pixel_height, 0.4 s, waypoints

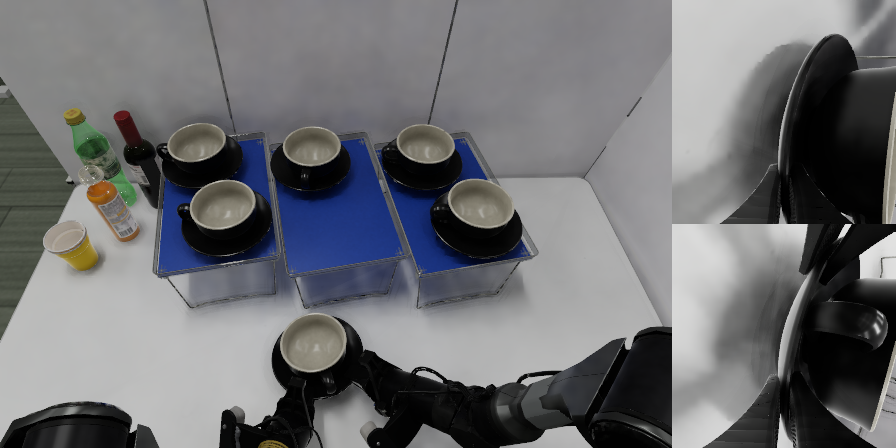R 29 684 226, -66 60 45, -49 -80 35, 5. L -50 687 196, 21 61 76, 13 -79 60, 5. Camera 732, 0 79 61, 100 0 0

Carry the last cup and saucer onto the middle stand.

R355372056503499502495 L303392053505500501495
